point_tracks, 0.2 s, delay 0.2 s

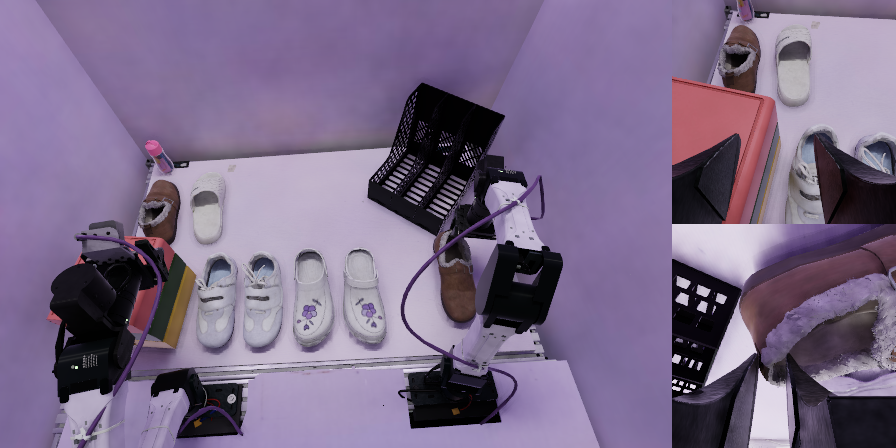R 317 23 925, 10 45 89, -19 88 -43, 20. L -384 57 700, -17 -68 72, 98 -16 8, 57. Camera 924, -3 -53 -85
0: (466.4, 210.7, 0.818)
1: (456.2, 225.9, 0.933)
2: (455.5, 239.4, 0.916)
10: (128.6, 302.9, 0.614)
11: (163.5, 249.5, 0.703)
12: (124.2, 255.8, 0.697)

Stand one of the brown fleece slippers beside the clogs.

0: (463.1, 216.6, 0.837)
1: (454.3, 239.0, 0.941)
2: (454.0, 245.4, 0.931)
10: (128.6, 302.9, 0.614)
11: (163.3, 249.5, 0.703)
12: (124.4, 255.8, 0.697)
